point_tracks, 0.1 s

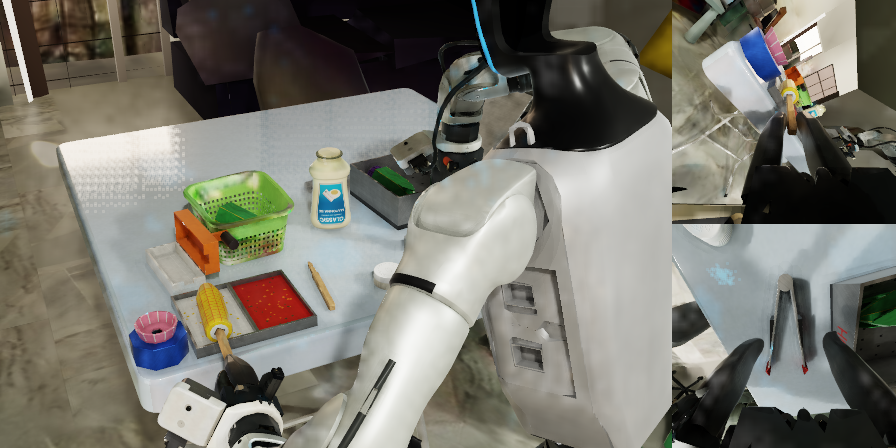R 165 -28 1098, -2 87 49, -23 -48 85, 73. L -115 158 839, -31 -44 84, 43 -85 -29, 9. Camera 571, 0 -87 -48
0: (460.2, 126.0, 1.039)
1: (464.1, 220.3, 1.059)
2: (440.9, 190.0, 1.138)
10: (255.1, 444.8, 0.738)
11: (235.8, 358.8, 0.835)
12: (225.3, 379.9, 0.843)

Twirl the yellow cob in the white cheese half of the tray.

0: (458.3, 142.8, 1.052)
1: (471.1, 235.0, 1.071)
2: (444.8, 205.6, 1.151)
10: (256.7, 444.8, 0.738)
11: (235.4, 362.1, 0.836)
12: (228.0, 376.7, 0.842)
